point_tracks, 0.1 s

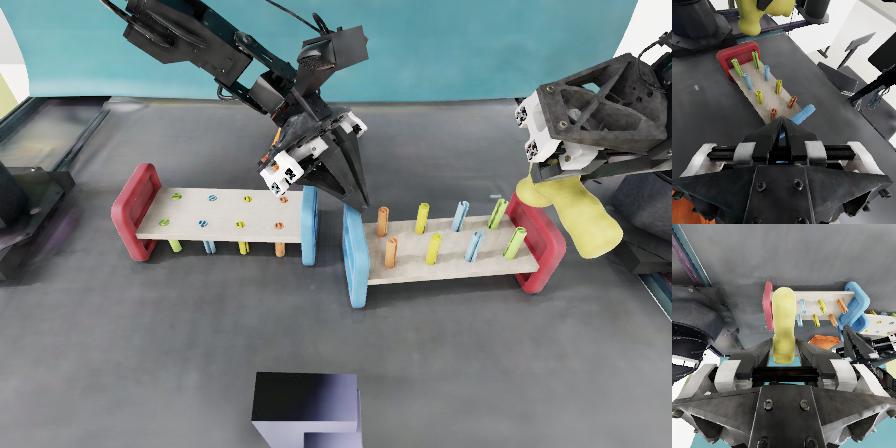R 209 -49 359, -8 35 93, -99 5 -10, 37. L 28 -27 449, 65 76 6, -51 49 -71, 0. Camera 398, 2 -72 -70
0: (679.4, 80.6, 0.247)
1: (590.9, 169.6, 0.362)
2: (533.3, 172.0, 0.356)
10: (292.5, 120.1, 0.442)
11: (356.3, 204.8, 0.441)
12: (364.3, 197.1, 0.456)

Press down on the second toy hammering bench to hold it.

0: (679.3, 80.6, 0.247)
1: (572.4, 170.4, 0.360)
2: (552.2, 171.2, 0.358)
10: (290.3, 137.3, 0.458)
11: (347.6, 221.8, 0.461)
12: (355.5, 214.3, 0.476)
